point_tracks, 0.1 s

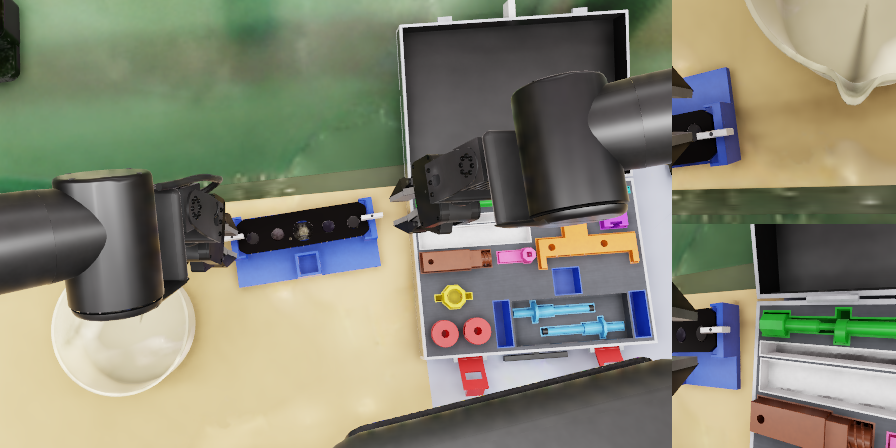R 89 -19 800, -37 19 91, 13 98 -15, 25. L -146 25 812, 17 19 97, 1 -98 19, 24. Camera 904, 0 -15 -99
0: (456.1, 185.8, 0.691)
1: (402.7, 191.9, 0.804)
2: (408.0, 226.2, 0.797)
10: (187.7, 225.8, 0.696)
11: (225.4, 226.5, 0.816)
12: (223.7, 259.7, 0.808)

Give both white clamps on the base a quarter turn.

0: (441.8, 183.4, 0.697)
1: (393.6, 190.6, 0.811)
2: (398.9, 223.3, 0.805)
10: (191.2, 221.8, 0.692)
11: (224.9, 222.2, 0.813)
12: (224.6, 255.5, 0.805)
